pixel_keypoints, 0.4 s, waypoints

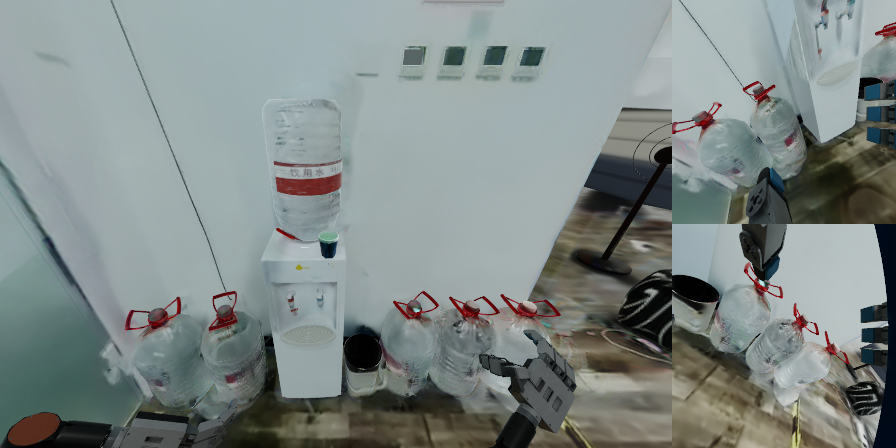R 505 410 696, -12 34 93, -99 1 -13, 140, tips -101 -34 149, -162 -198 129, -134 -218 125, -105 -236 123. L -445 550 648, -29 -4 96, 95 -7 29, 145, tips -104 36 147, -157 205 127, -127 222 126, -95 235 127. Base. Head 0 26. Camera 1313, 0 -90 -44

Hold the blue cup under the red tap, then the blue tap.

R701715500688697501639703499t500501500m500499500r500500500 B520501501
